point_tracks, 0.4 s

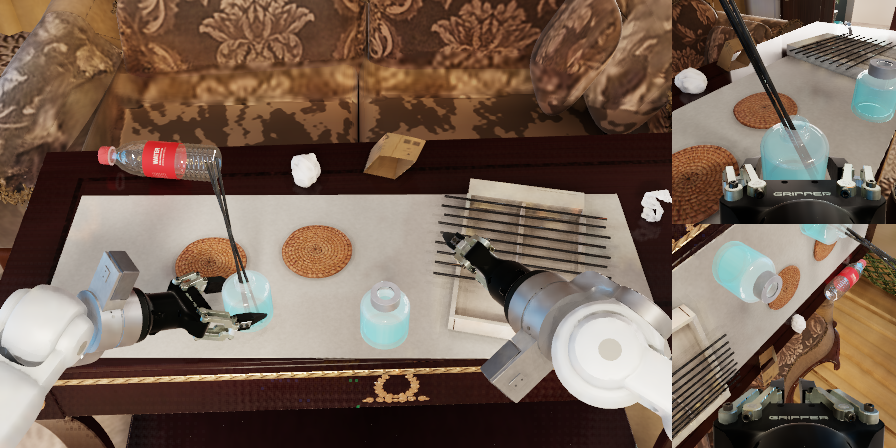R 144 21 941, -33 -32 89, -66 -59 -46, 16. L -123 108 1078, 72 -3 70, 58 58 -57, 68. Camera 886, -2 -69 -72
0: (503.5, 278.9, 0.835)
1: (461.1, 249.5, 0.949)
2: (444.1, 232.9, 0.933)
10: (176.1, 309.5, 0.994)
11: (265.5, 320.7, 1.053)
12: (233.6, 280.8, 1.103)

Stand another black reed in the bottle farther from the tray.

0: (546.6, 294.3, 0.846)
1: (502.8, 268.2, 0.963)
2: (490.3, 246.8, 0.949)
10: (176.1, 309.4, 0.994)
11: (263.6, 318.2, 1.056)
12: (235.4, 283.0, 1.100)
